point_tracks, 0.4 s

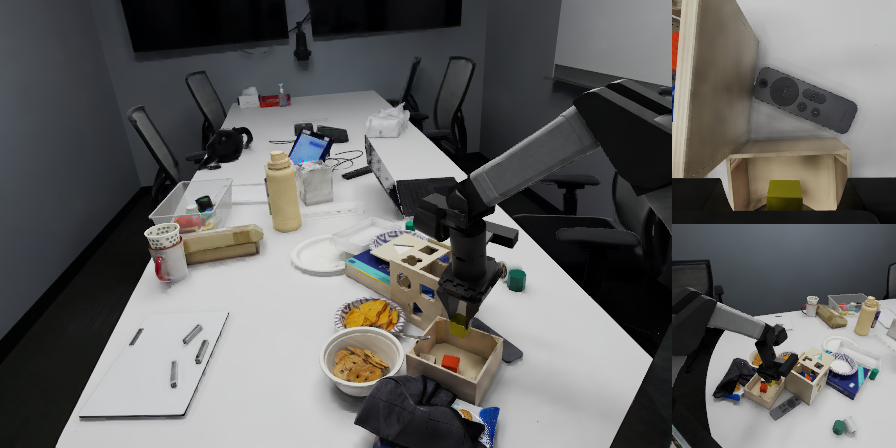R 224 174 800, 22 75 62, 76 28 -59, 26. Camera 618, -8 -90 -42
0: (456.3, 274.8, 0.726)
1: (447.9, 314.7, 0.814)
2: (471.2, 325.0, 0.787)

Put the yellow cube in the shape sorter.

0: (467.0, 228.5, 0.703)
1: (444.3, 274.5, 0.790)
2: (466.8, 277.7, 0.783)
